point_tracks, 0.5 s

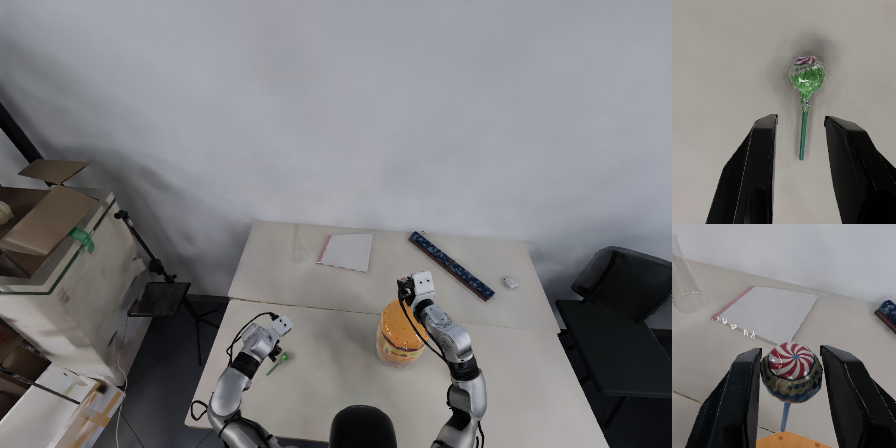R 194 161 893, -28 -46 85, 96 -18 21, 26. L -184 383 970, 21 51 84, 70 52 -49, 21. Camera 1064, 3 -69 -72
0: (426.8, 310.3, 0.791)
1: (397.2, 282.9, 0.888)
2: (412.1, 279.3, 0.898)
10: (260.2, 341.0, 0.870)
11: (280.2, 353.5, 0.960)
12: (272.1, 344.0, 0.980)

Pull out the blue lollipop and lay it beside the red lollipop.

0: (434.4, 312.0, 0.780)
1: (405.3, 284.9, 0.880)
2: (418.6, 281.9, 0.888)
10: (260.2, 341.1, 0.870)
11: (280.2, 353.6, 0.960)
12: (272.0, 344.0, 0.980)
